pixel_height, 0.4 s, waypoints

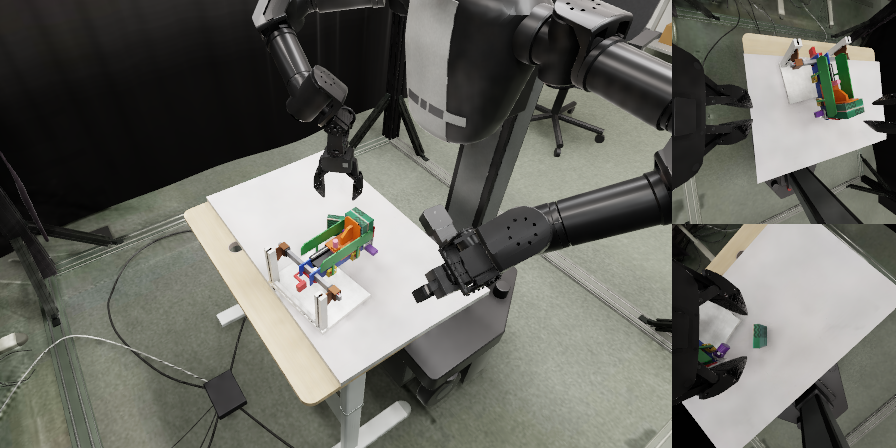R 7 824 948, 1 100 1, 98 -1 -18, 79. L 196 790 583, -19 91 37, 89 0 45, 20. Camera 964, 0 70 72, 100 0 0

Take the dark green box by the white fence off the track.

done
